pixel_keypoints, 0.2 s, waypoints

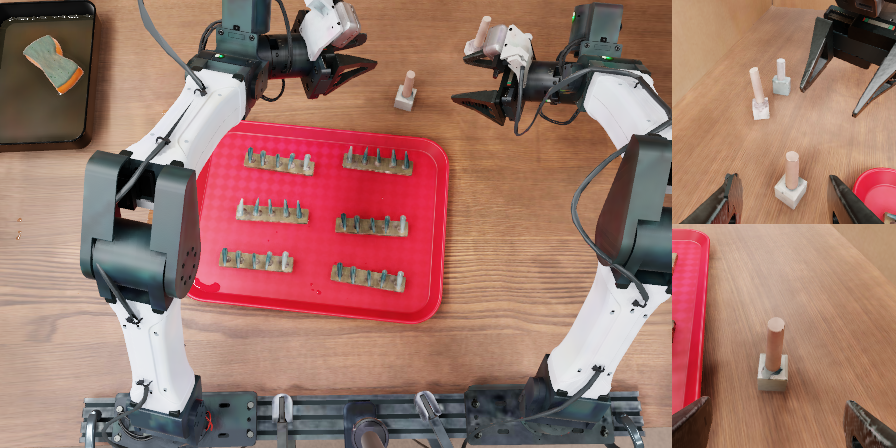R 198 -217 875, -84 -18 52, 33 -92 20, 64. L 36 -240 819, 90 -17 41, 30 91 -28, 42. Camera 891, 0 -29 -96

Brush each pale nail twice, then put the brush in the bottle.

R713292500623324500639247501 L443240481531261480517200479
